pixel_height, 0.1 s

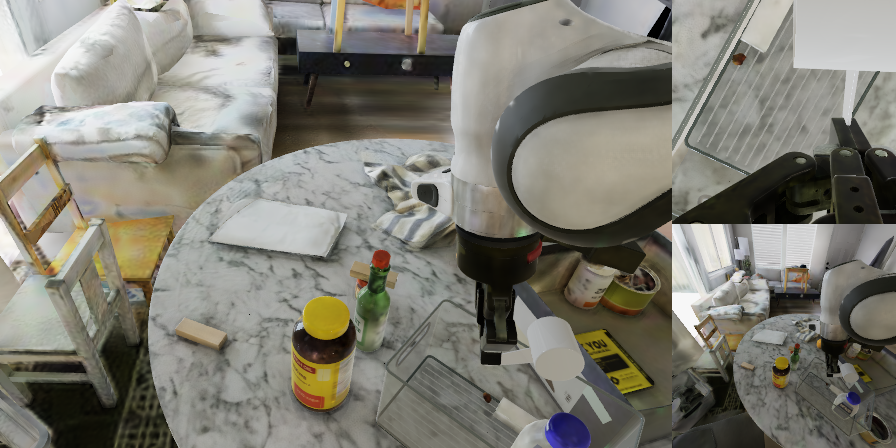R 195 403 292, 17 97 -19, -20 -16 -97, 2. Camera 569, 4 62 78, 100 -6 0

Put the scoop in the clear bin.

R486358155500500500499
